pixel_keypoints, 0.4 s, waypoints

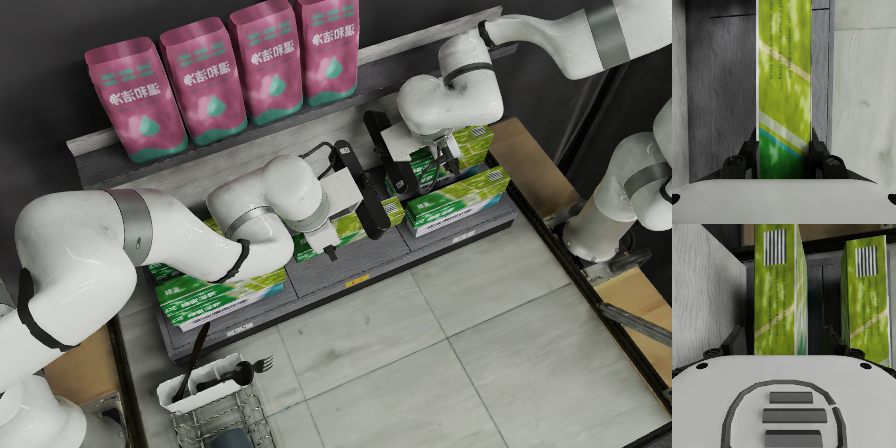R 219 -152 1114, 31 14 94, 39 88 -26, 72. L -19 23 1021, 17 29 94, 41 85 -34, 34. Camera 1070, 1 -51 -86

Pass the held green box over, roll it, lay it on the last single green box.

R605357468602354472624416470 L479487469499533473488503471
